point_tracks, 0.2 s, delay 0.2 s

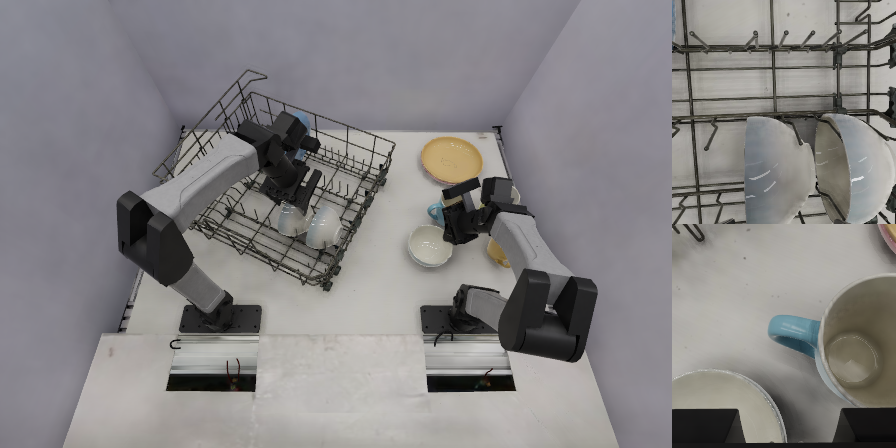R 311 38 890, -30 2 95, 89 -35 29, 18. L -112 -41 808, 23 30 93, 87 36 -33, 74. Camera 855, 0 -49 -87
0: (481.1, 238.7, 0.776)
1: (443.7, 240.2, 0.885)
2: (454.6, 235.2, 0.896)
10: (271.3, 188.3, 0.696)
11: (306.9, 214.1, 0.792)
12: (275.8, 201.1, 0.823)

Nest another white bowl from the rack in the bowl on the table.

0: (485.7, 235.8, 0.755)
1: (446.7, 238.8, 0.863)
2: (457.9, 233.7, 0.875)
10: (279.1, 195.6, 0.727)
11: (311.7, 219.2, 0.825)
12: (281.3, 206.4, 0.853)
